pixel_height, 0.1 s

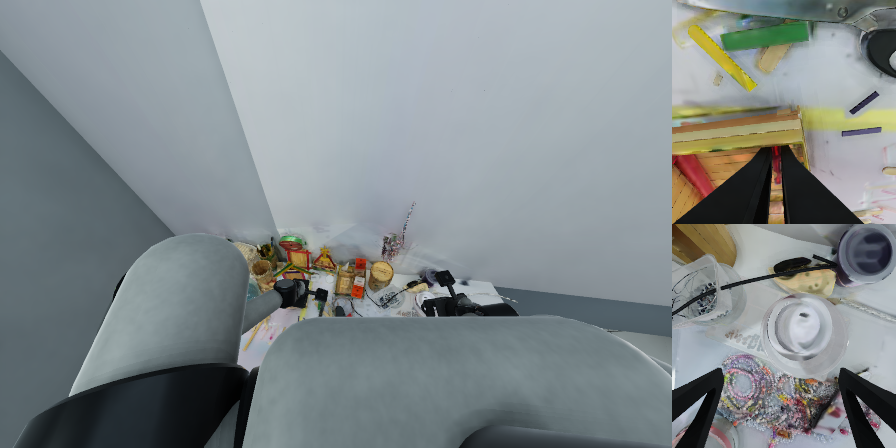R 336 644 239, -8 89 44, 98 0 18, 89. L -139 760 303, 0 100 6, -13 6 -99, 7. Base. Camera 788, 0 72 69, 100 0 0

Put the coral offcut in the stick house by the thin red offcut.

R436306145 L302300030500500500513 B500500500
